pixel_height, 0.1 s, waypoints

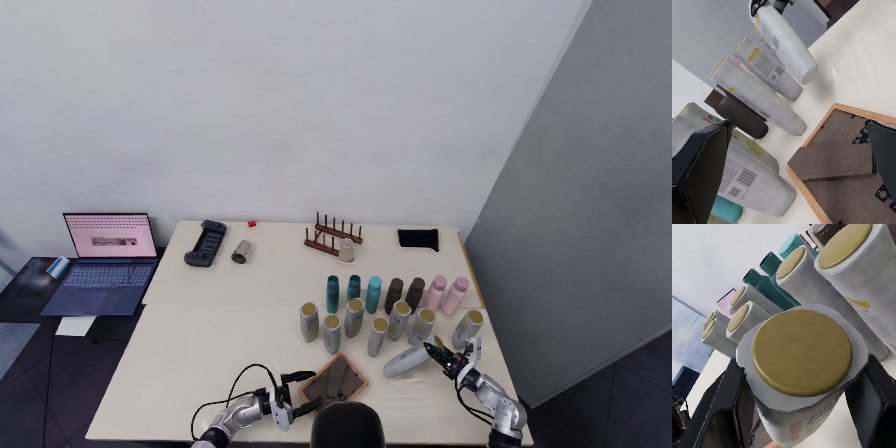R 270 830 352, -63 16 76, 62 70 37, 43. L -40 886 258, 96 2 28, 17 73 -66, 76. Camera 1009, 1 72 69, 100 -2 0

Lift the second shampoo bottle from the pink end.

R411353162494493540472 L314389123500500499501
